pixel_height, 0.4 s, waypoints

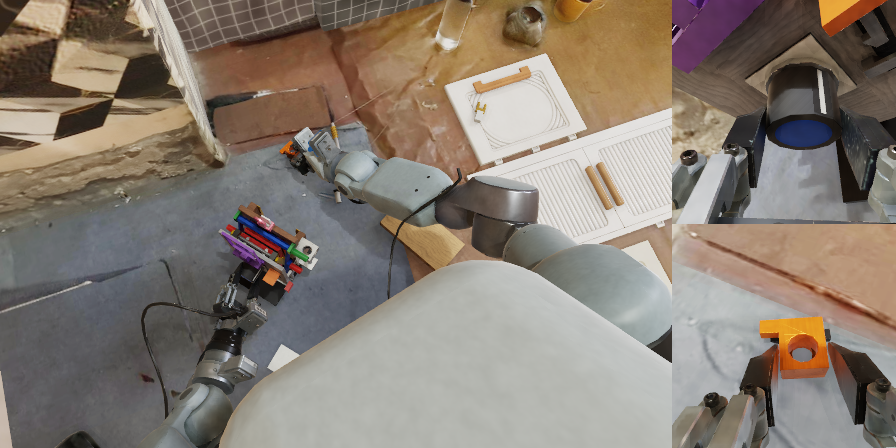R -108 1188 549, -52 69 50, 69 0 72, 35. L -180 1042 208, 15 38 91, 64 67 -39, 43. Camera 1202, 0 96 29, 100 0 0

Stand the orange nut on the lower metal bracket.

R292148027500500500482 L248272160500500500487
